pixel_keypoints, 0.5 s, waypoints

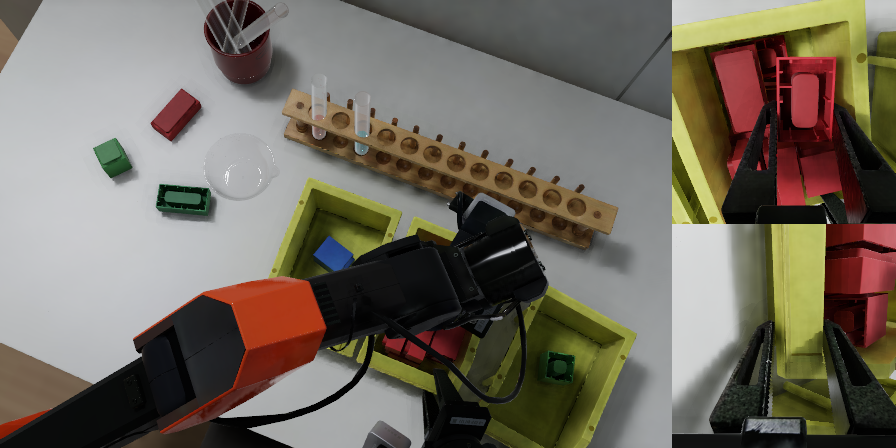R 111 185 877, -14 -60 79, 25 -79 -56, 27. L 137 71 865, 28 3 96, 83 49 -26, 31. Camera 937, 0 -28 -96

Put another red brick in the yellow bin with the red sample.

R626869500593758496602728504 L605609525635614524605586520
